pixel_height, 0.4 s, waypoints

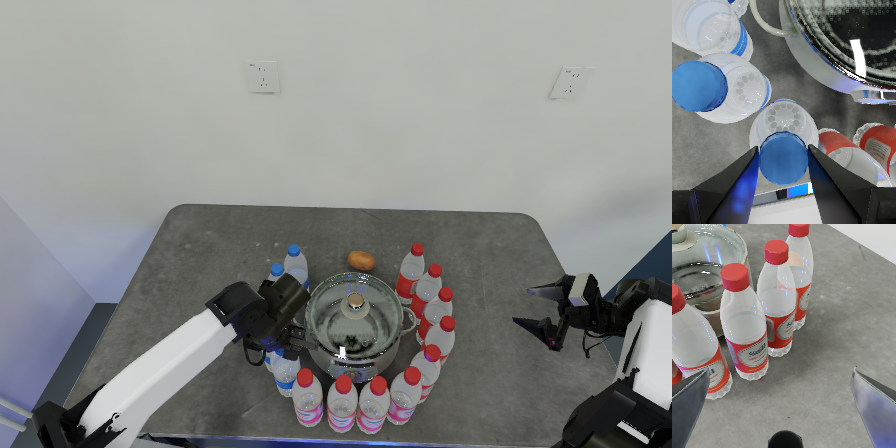R 406 634 388, -66 55 52, 63 1 78, 87. L -104 670 315, 5 97 25, 97 1 -25, 30. Camera 890, 1 71 70, 100 -1 0

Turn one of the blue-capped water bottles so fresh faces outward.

R526305256500500500501 L279346219500486502513
